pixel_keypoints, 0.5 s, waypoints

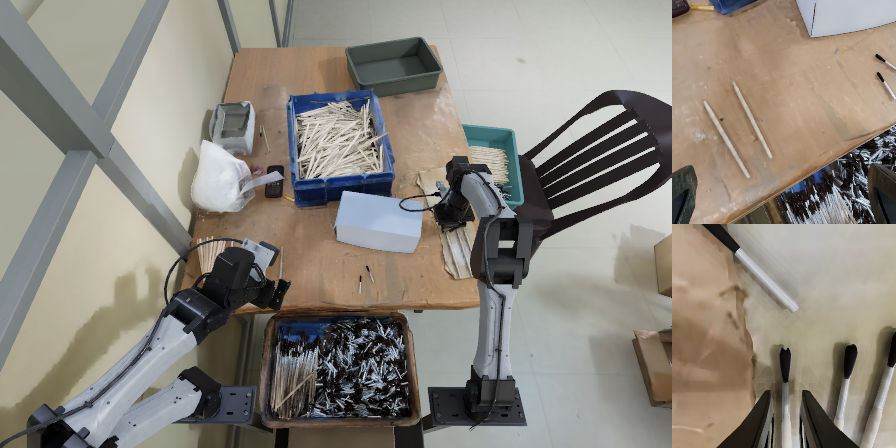R 330 14 1084, 2 54 84, 99 -10 4, 18. L -157 121 846, 32 -13 94, 90 36 -26, 97. Camera 952, -2 -54 -84

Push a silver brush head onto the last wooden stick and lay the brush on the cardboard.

R647470381614496404644491408 L404603506455596507410565506
